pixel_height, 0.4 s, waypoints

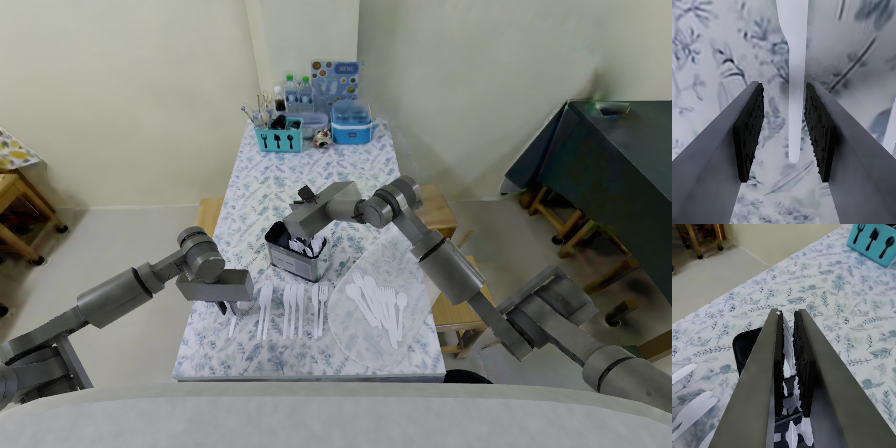R -102 596 577, -56 57 60, 71 -5 70, 5. L -295 836 407, 0 100 -1, 100 0 -1, 23. Base. Head 0 49. Camera 868, 0 76 66, 100 0 0

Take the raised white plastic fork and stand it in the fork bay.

R301230179499500500497 L231310027500500500501 B500500500 E500499
